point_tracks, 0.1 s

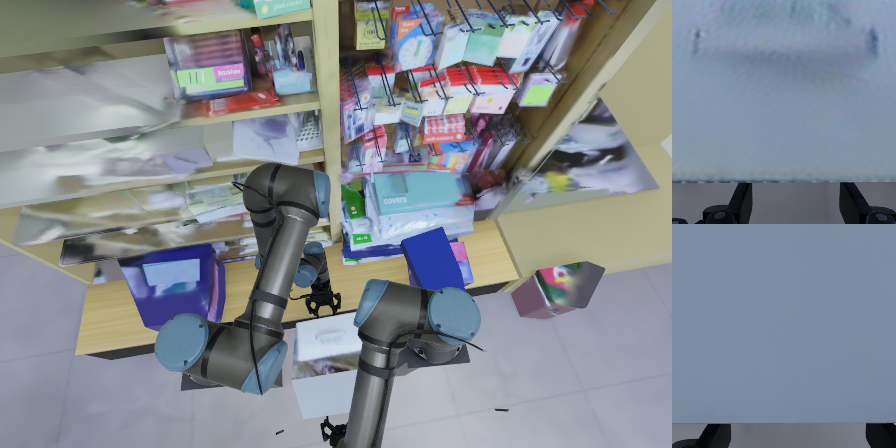R 9 757 1414, -11 -58 81, 99 -13 5, 87. L -38 374 1386, 14 93 33, -99 16 -4, 60. Camera 1804, -2 -47 -88
0: (342.0, 442.0, 1.317)
1: (325.1, 412.0, 1.412)
2: (351.2, 407.9, 1.417)
10: (321.8, 291.6, 1.347)
11: (316.5, 319.4, 1.385)
12: (336.3, 316.0, 1.388)

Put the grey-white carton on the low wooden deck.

0: (340.8, 440.1, 1.316)
1: (324.1, 410.1, 1.409)
2: (350.2, 406.0, 1.414)
10: (320.5, 291.7, 1.337)
11: (315.3, 319.6, 1.376)
12: (335.1, 316.1, 1.379)
